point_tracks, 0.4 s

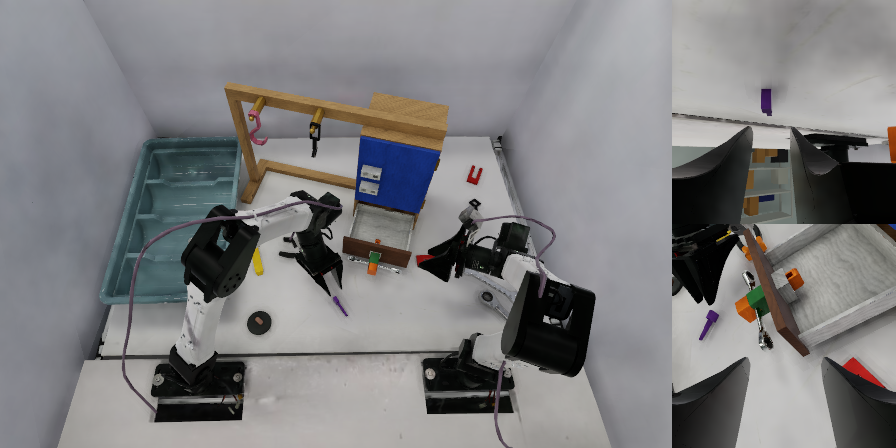R 227 81 939, -87 -25 43, 50 -44 75, 59. L -9 158 958, 22 76 61, 82 -48 30, 32. Camera 942, 1 -53 -85
0: (478.8, 272.2, 0.888)
1: (423.3, 265.6, 0.909)
2: (433.4, 249.3, 0.968)
10: (320.4, 252.7, 0.886)
11: (340.7, 281.7, 0.966)
12: (323.5, 292.7, 0.950)

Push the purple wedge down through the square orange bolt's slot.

0: (478.8, 272.3, 0.888)
1: (423.2, 265.8, 0.909)
2: (433.5, 249.2, 0.969)
10: (319.9, 255.8, 0.896)
11: (339.6, 285.3, 0.975)
12: (322.5, 296.1, 0.958)
